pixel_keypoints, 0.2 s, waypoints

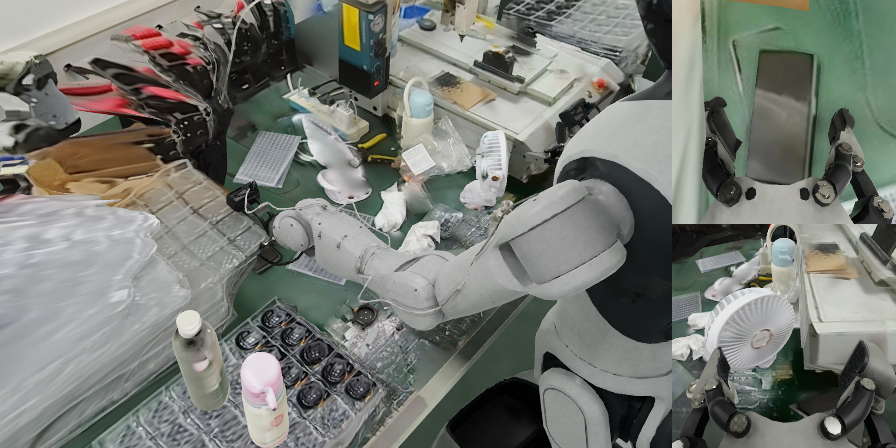R 457 -185 1389, -69 -32 65, 70 -53 48, 120. L -199 35 1413, -60 12 79, 67 -47 58, 98. Camera 1075, 0 -69 -72

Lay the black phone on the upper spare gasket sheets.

L442517503433508502396543505
